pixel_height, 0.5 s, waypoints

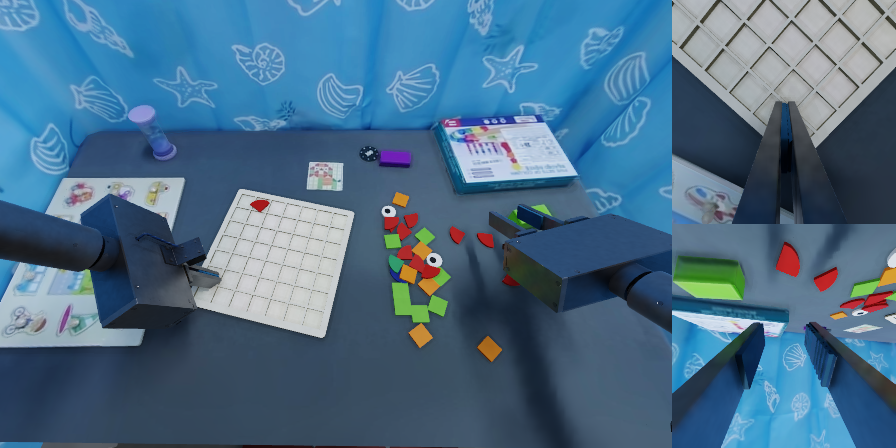R 266 386 233, -17 59 79, -97 6 -25, 37. L -187 449 158, 29 94 17, 49 1 -87, 0. Camera 468, 1 87 50, 100 -1 0

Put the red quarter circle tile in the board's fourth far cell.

R509220069508466444499 L209279019
